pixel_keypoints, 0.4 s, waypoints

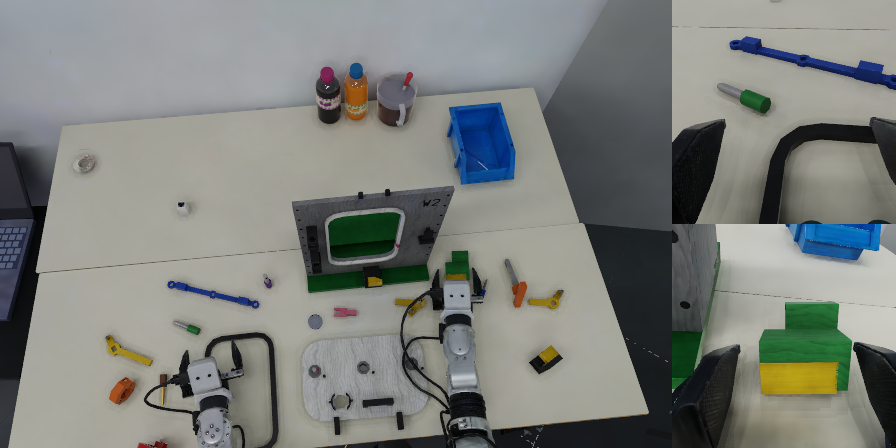R 249 103 1050, 10 -77 63, 97 -6 -22, 66. L -243 244 975, -23 -67 70, 97 -20 13, 83. Camera 1017, -2 -44 -90

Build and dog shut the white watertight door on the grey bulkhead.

R623649499601573498640571499
